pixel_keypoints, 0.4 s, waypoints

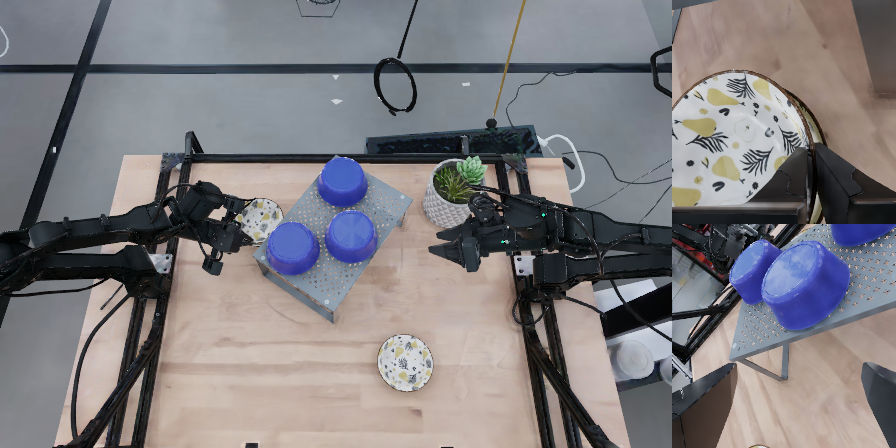R 201 37 861, -88 10 47, 41 -35 84, 66. L -207 39 1042, 66 22 72, -33 94 1, 4. Camera 1033, -1 -42 -91

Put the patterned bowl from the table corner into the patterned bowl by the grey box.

R666520500597542497606515503 L369509503412530503414521503
